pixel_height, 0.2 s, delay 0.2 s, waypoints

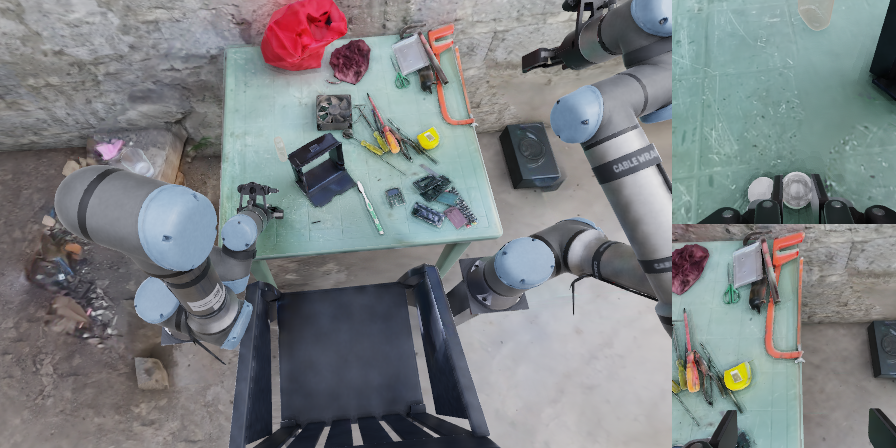R 446 669 649, -7 87 49, 99 3 10, 88. L -234 1066 494, 1 81 58, 100 2 -5, 22. Camera 1094, -2 92 38, 100 2 0

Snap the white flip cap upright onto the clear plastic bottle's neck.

L263208045448467468478
